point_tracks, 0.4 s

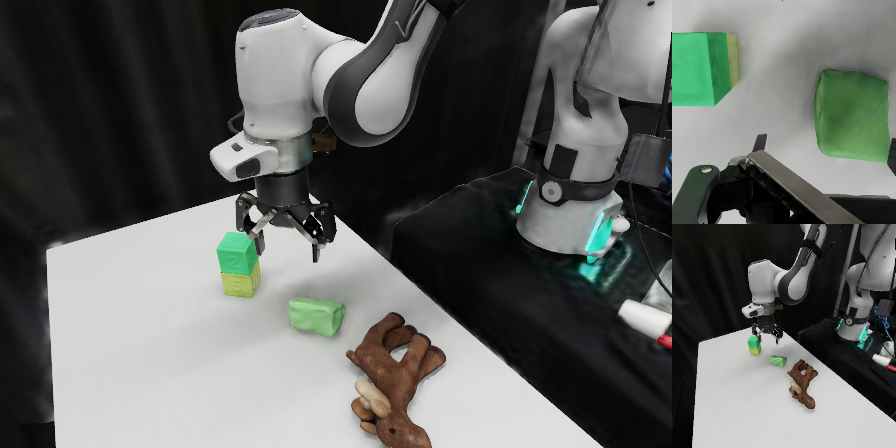R -76 51 652, 1 83 56, 98 11 -17, 85. Camera 537, -1 -83 -56
0: (282.8, 190.8, 0.585)
1: (258.0, 252.0, 0.661)
2: (320.9, 260.0, 0.643)

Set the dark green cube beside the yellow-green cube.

0: (250.3, 170.8, 0.604)
1: (229.8, 233.6, 0.679)
2: (290.8, 239.2, 0.663)
